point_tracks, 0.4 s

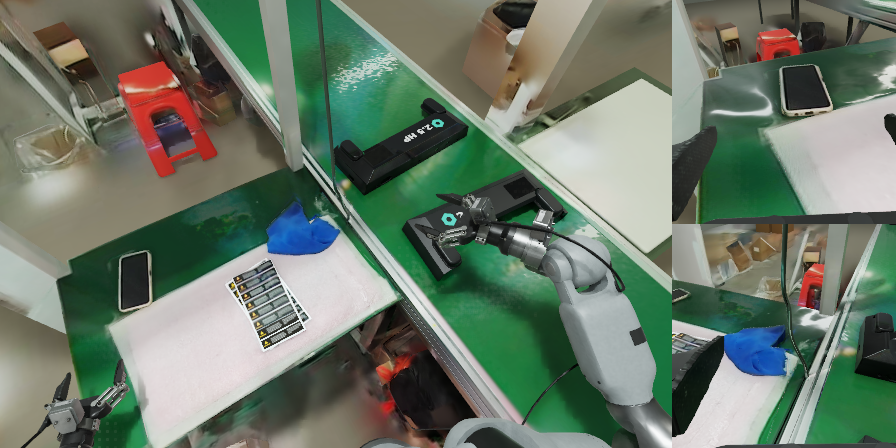R 201 -32 799, -79 -33 52, 58 -69 44, 100. L -519 306 775, -26 -62 74, 96 -23 14, 100. Camera 939, 0 -54 -84
0: (479.1, 228.0, 0.737)
1: (412.6, 228.6, 0.773)
2: (437.9, 192.3, 0.826)
10: (81.6, 422.4, 0.687)
11: (125.7, 357.5, 0.784)
12: (66.9, 373.1, 0.767)

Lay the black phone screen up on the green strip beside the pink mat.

10: (83.5, 393.2, 0.702)
11: (129.9, 338.0, 0.811)
12: (73.3, 353.0, 0.794)
